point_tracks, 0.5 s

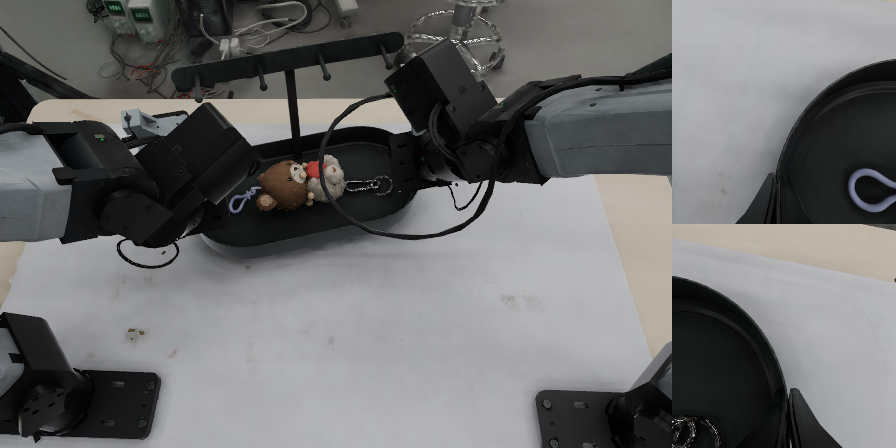R 104 -85 619, -11 -9 99, 98 -20 9, 4. L -180 -26 580, -15 -9 98, 97 -21 13, 3. Camera 554, -1 -50 -86
0: (447.1, 154.5, 0.500)
1: (407.0, 160.8, 0.618)
2: (424.5, 157.4, 0.620)
10: (170.3, 209.1, 0.462)
11: (198.6, 201.1, 0.582)
12: (180.0, 204.9, 0.579)

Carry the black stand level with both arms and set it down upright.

0: (372.1, 147.7, 0.492)
1: (353.4, 149.8, 0.610)
2: (368.8, 148.3, 0.611)
10: (88.2, 177.3, 0.473)
11: (138.7, 172.6, 0.592)
12: (122.4, 174.2, 0.591)
